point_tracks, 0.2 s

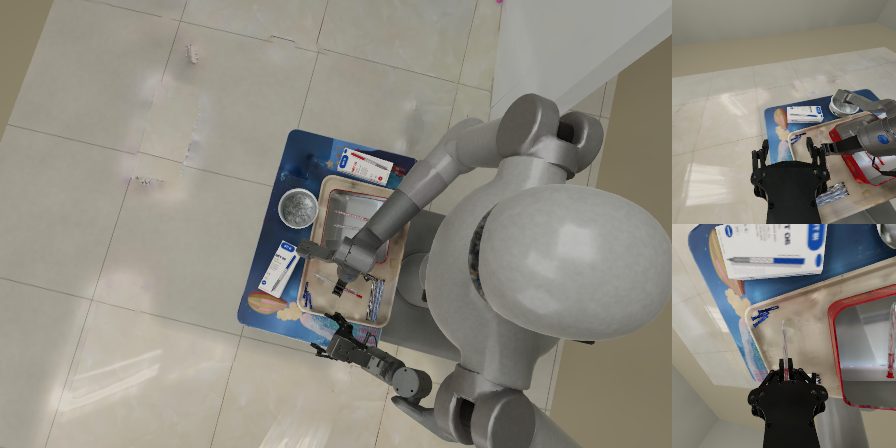R 10 170 1263, -14 38 91, 42 -81 41, 7. L -30 260 1106, -75 -27 61, 42 -90 11, 70. Camera 1348, 1 -13 -99
0: (347.0, 273.3, 1.153)
1: (337.8, 290.0, 1.257)
2: (341.8, 281.5, 1.268)
10: (362.5, 354.0, 1.033)
11: (331.6, 314.5, 1.111)
12: (315.7, 349.2, 1.101)

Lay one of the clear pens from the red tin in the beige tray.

0: (346.3, 274.6, 1.182)
1: (337.6, 290.0, 1.287)
2: (340.6, 283.9, 1.295)
